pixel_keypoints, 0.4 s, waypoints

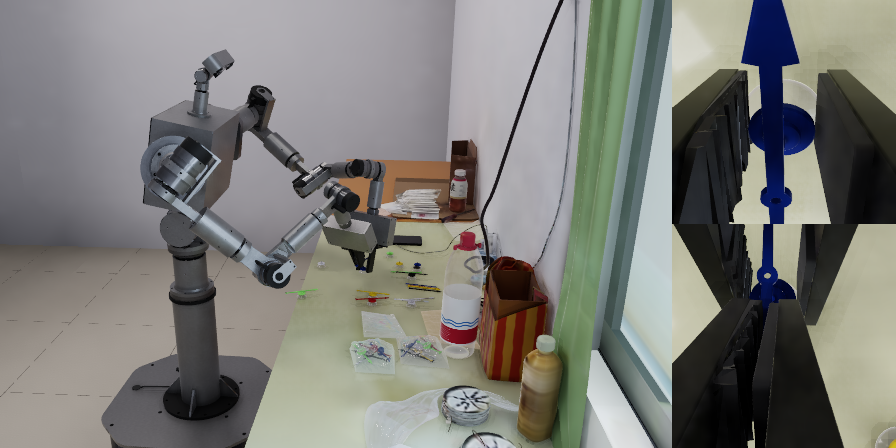R 69 108 1930, 26 67 70, 85 18 -49, 3. L 87 130 1967, -14 98 13, 85 18 -49, 23. Camera 843, 0 -94 -34

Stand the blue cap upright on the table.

R510517493519555492522556495 L536501505536561506526558504
